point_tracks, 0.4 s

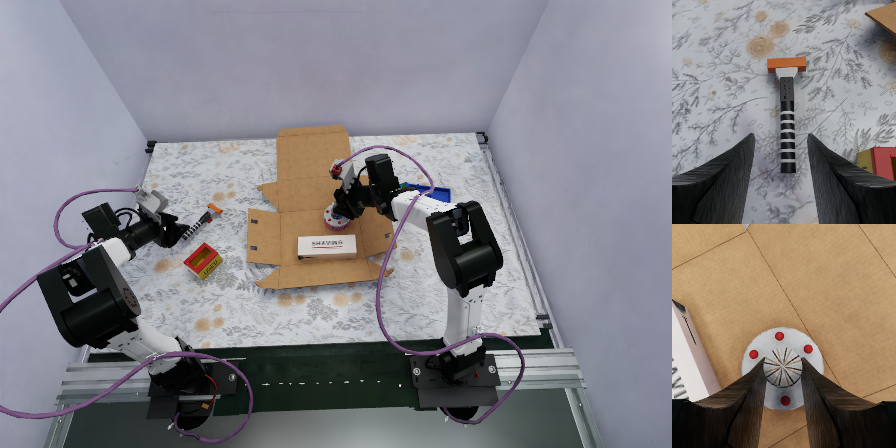R 4 -50 1017, -78 -2 62, 40 -77 49, 26. L -423 -5 979, 51 -47 72, 81 53 -23, 42. Camera 913, -1 -53 -85
0: (373.6, 205.6, 0.942)
1: (334.2, 212.4, 1.005)
2: (340.7, 200.2, 1.028)
10: (140.0, 244.7, 0.893)
11: (188.2, 228.2, 0.972)
12: (172.0, 216.2, 0.986)

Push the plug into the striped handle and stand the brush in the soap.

0: (373.5, 205.7, 0.942)
1: (331.2, 217.8, 0.996)
2: (343.4, 195.1, 1.038)
10: (140.0, 244.7, 0.893)
11: (188.3, 228.3, 0.972)
12: (171.9, 216.2, 0.986)
